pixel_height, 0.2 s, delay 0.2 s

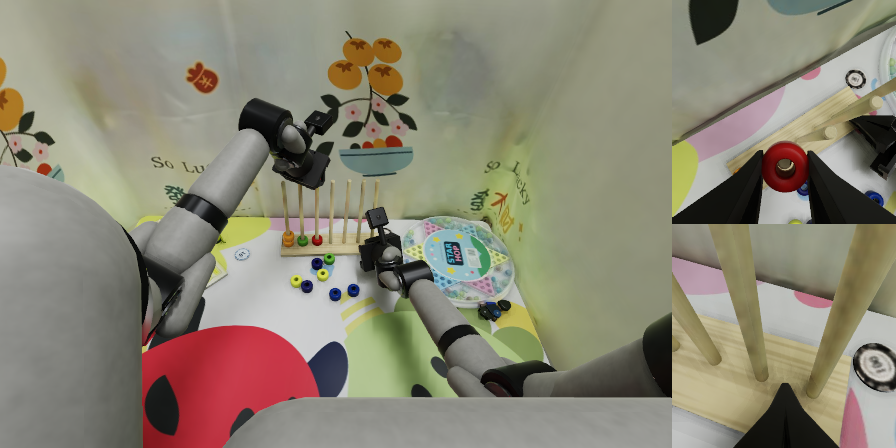R 84 645 563, -30 52 80, 94 0 35, 0. L -41 444 573, 29 81 51, 86 0 -51, 27. Base. Camera 667, 0 71 70, 100 -1 0

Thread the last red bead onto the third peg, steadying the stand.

R368244022500500500500 L316183211505497498498 B500500500
